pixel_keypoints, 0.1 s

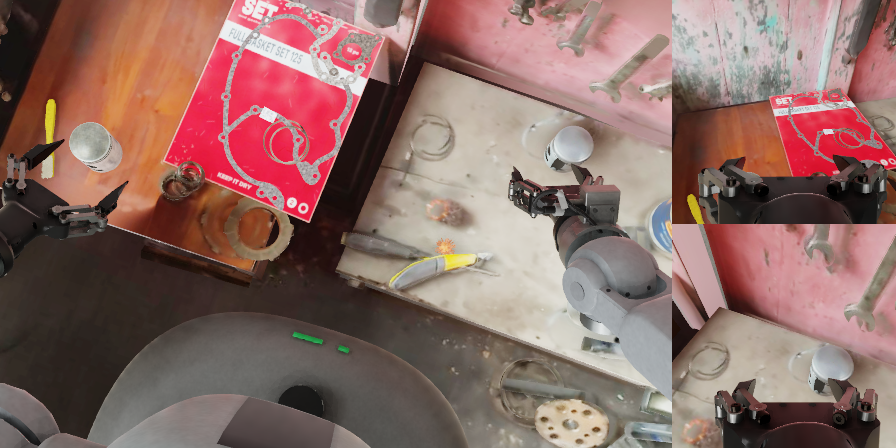R 297 -79 1193, -4 -48 88, 100 -5 1, 82. L -302 -76 1039, 45 -57 69, 84 54 -10, 97. Camera 1273, 0 -17 -99

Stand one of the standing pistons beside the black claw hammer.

R744484505685424504758424504
